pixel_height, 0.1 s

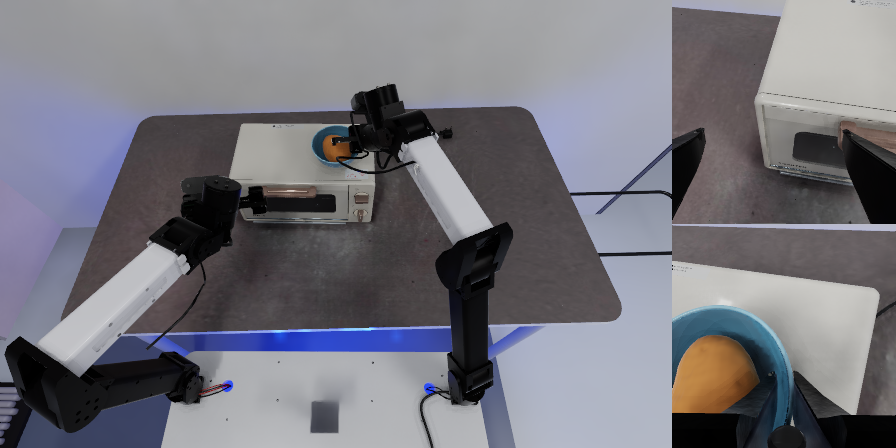R 39 609 619, -35 70 62, 94 22 27, 10. L -245 624 477, -12 51 85, 99 1 14, 86. Camera 865, -1 84 54, 100 2 0

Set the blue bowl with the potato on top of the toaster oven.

R356142254502500501490 L230194241500500500501
